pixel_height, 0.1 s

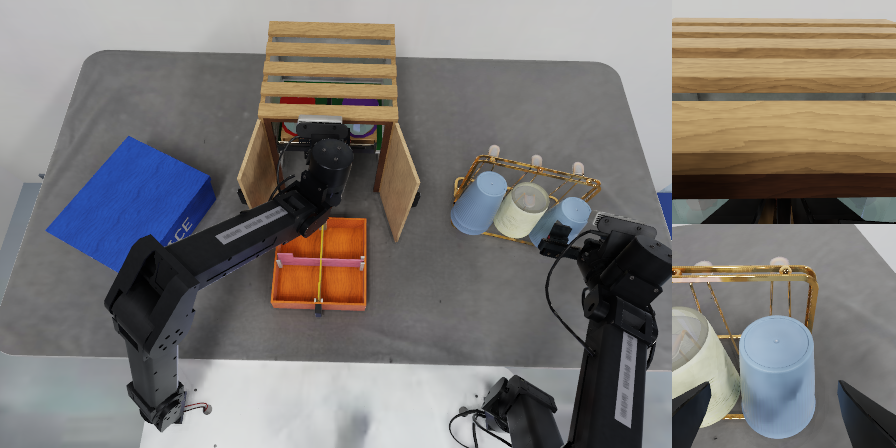R 439 693 290, 20 57 80, 97 2 -26, 77. L -10 642 497, 3 20 98, 100 -1 -3, 8. Camera 855, 1 92 40, 100 -1 0

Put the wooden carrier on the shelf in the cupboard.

R580232162500500500499 L329119209500501501514
